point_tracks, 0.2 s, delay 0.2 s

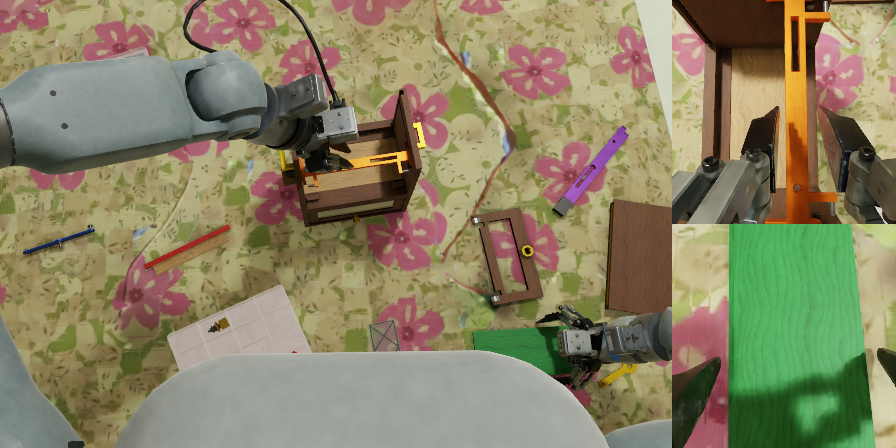R 380 235 1173, -50 25 83, -7 -96 25, 100. L 18 -103 991, 50 15 85, 16 95 -27, 25. Camera 1200, 0 -26 -97
0: (595.1, 344.4, 1.074)
1: (545.6, 384.1, 1.158)
2: (535.8, 318.1, 1.188)
10: (306.5, 137.5, 0.889)
11: (350.1, 171.5, 0.985)
12: (345.4, 145.2, 0.997)

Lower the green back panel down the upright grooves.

0: (596.6, 344.6, 1.075)
1: (545.5, 373.0, 1.164)
2: (539.0, 329.0, 1.184)
10: (306.5, 137.5, 0.889)
11: (350.2, 171.6, 0.985)
12: (345.3, 145.0, 0.997)
